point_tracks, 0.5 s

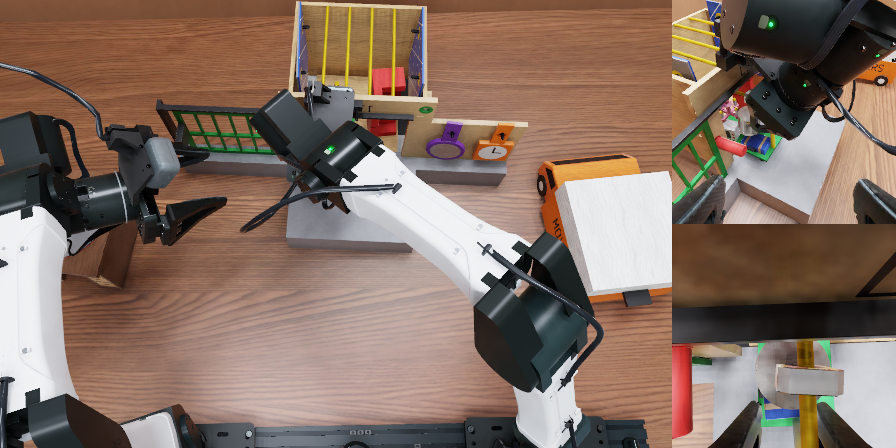R -10 -105 834, 4 -25 97, 100 8 -2, 26. L -155 -53 683, 87 -24 44, 40 86 -31, 60. Camera 893, 0 -33 -94
0: (324.4, 164.5, 0.718)
1: (313.5, 151.1, 0.835)
2: (345.2, 153.5, 0.834)
10: (101.3, 202.0, 0.630)
11: (217.4, 208.0, 0.671)
12: (195.5, 152.0, 0.695)

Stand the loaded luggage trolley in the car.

0: (327.8, 201.0, 0.717)
1: (317.2, 154.6, 0.816)
2: (350.4, 156.6, 0.815)
10: (101.3, 201.9, 0.630)
11: (217.4, 208.0, 0.671)
12: (195.6, 152.0, 0.696)
